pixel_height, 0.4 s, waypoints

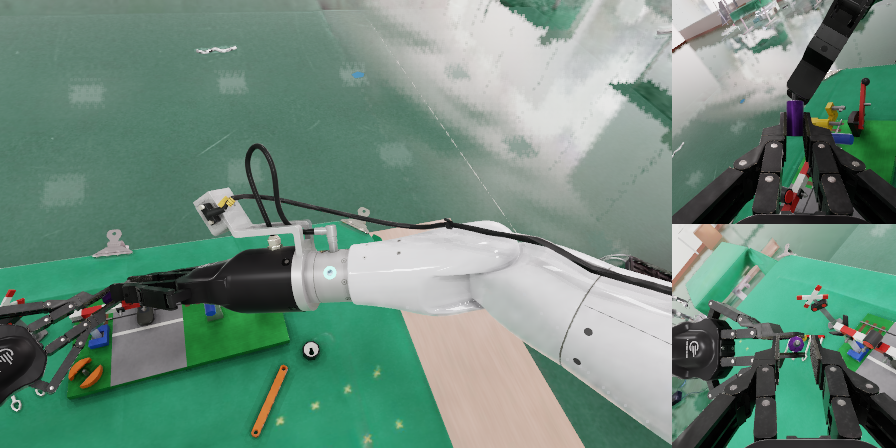R -218 467 256, -94 34 9, 29 61 74, 26. L -248 485 248, 59 19 78, 66 45 -60, 13. Camera 742, 7 77 63, 100 -9 0

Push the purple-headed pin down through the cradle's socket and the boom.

R151286285500500500501 L107299257500500500487
